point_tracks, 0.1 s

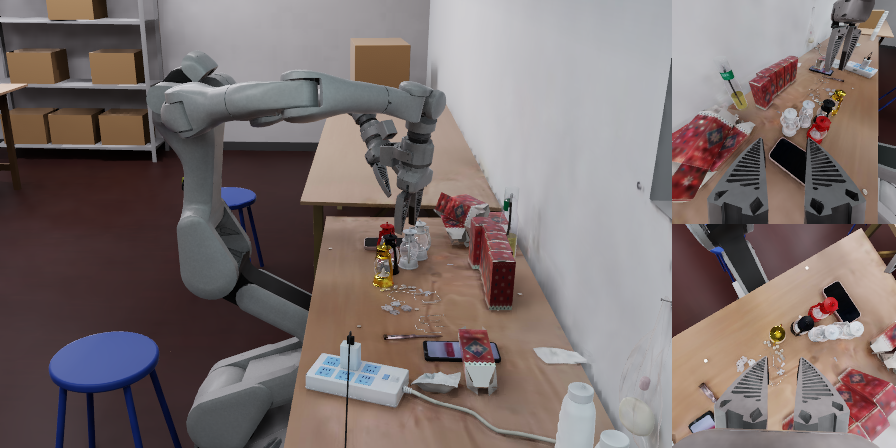R 181 1 1812, -7 87 50, 60 -36 71, 55. L 194 -103 2127, 36 87 -34, -86 18 -48, 75. Camera 804, 0 -94 -34
0: (411.7, 182.8, 1.753)
1: (398.1, 229.5, 1.786)
2: (413.4, 219.1, 1.839)
10: (384.4, 157.2, 2.168)
11: (386.9, 192.5, 2.105)
12: (412.3, 187.8, 2.150)

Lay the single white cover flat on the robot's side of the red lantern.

0: (408.7, 187.1, 1.721)
1: (400.4, 236.8, 1.740)
2: (406.9, 225.1, 1.805)
10: (384.4, 157.3, 2.168)
11: (386.8, 192.6, 2.105)
12: (412.4, 187.8, 2.150)
